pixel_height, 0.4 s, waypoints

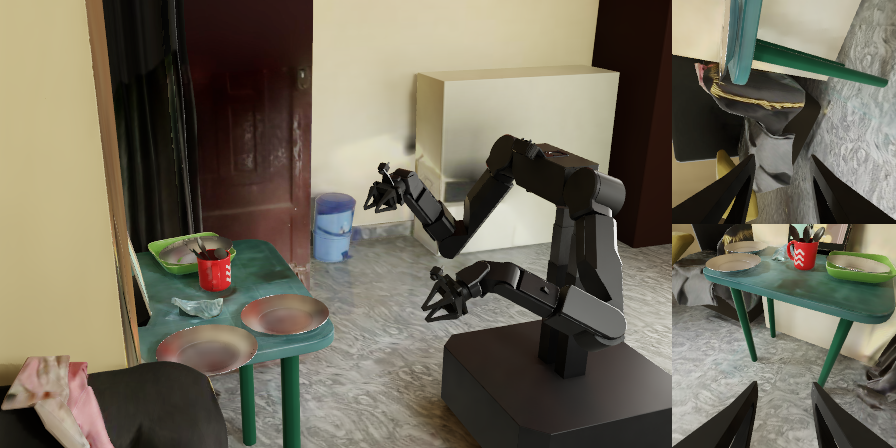R 109 713 2093, -64 34 -69, -73 0 68, 42. L 227 819 1605, -84 42 -35, 27 88 39, 43. Base. Camera 813, 0 34 94, 100 0 0

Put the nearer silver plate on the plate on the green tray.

R374184176495489505488 L427291054472514495487 B500500501
